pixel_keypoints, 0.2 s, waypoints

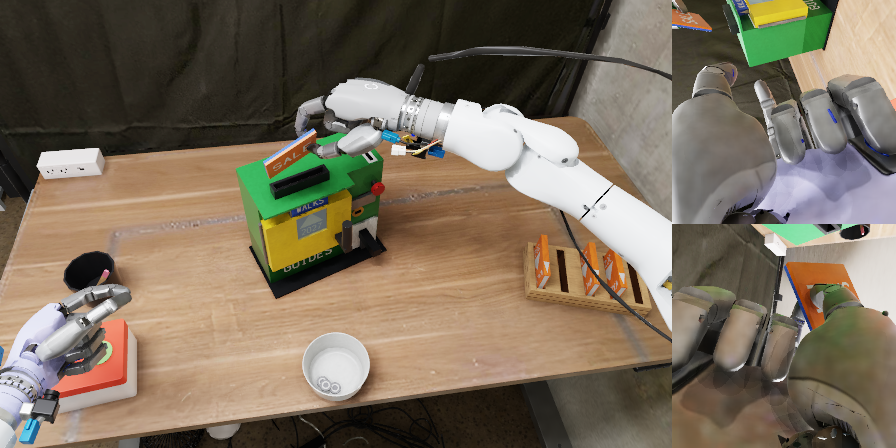R -46 -122 777, -64 46 61, 49 86 -14, 4, tips -56 -154 225, -54 -166 226, -30 -142 132, -9 -145 129, 10 -152 121. L -296 101 705, 88 -33 35, -40 -11 91, 24, tips -55 155 215, -53 189 216, -24 157 120, -4 160 116, 15 165 107. Camera 876, 0 -64 -77

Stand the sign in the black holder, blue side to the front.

R521327468465383477472398481t500500500i500500500r500500500 L222627544311578526308587518t500500500i500500500r500500500l500500500
